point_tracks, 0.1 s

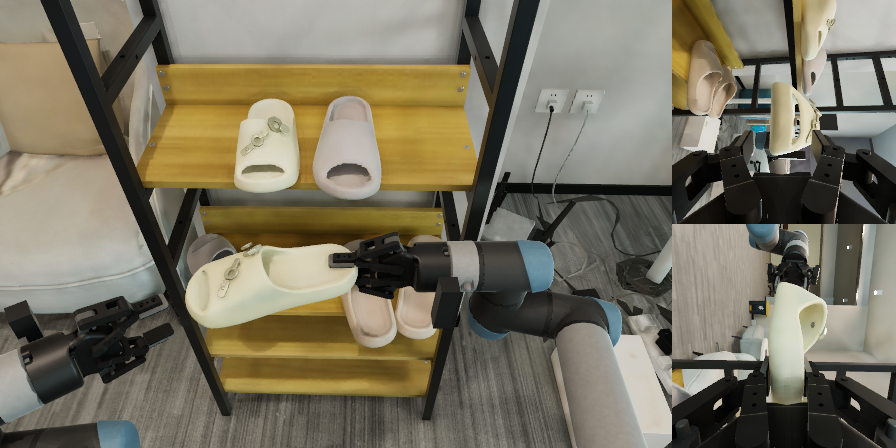R 8 65 751, -100 1 0, -1 -68 -73, 26. L -237 128 677, 81 -35 47, 9 -72 -69, 56. Camera 1401, -1 -69 -72
0: (422.6, 267.0, 0.751)
1: (341.6, 277.5, 0.768)
2: (341.5, 258.2, 0.734)
10: (63.0, 362.2, 0.621)
11: (154.3, 302.2, 0.651)
12: (162.7, 335.5, 0.703)

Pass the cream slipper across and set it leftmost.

0: (420.1, 266.4, 0.757)
1: (340.0, 273.7, 0.762)
2: (339.9, 265.5, 0.748)
10: (64.4, 361.0, 0.625)
11: (155.7, 302.9, 0.654)
12: (164.0, 335.9, 0.706)
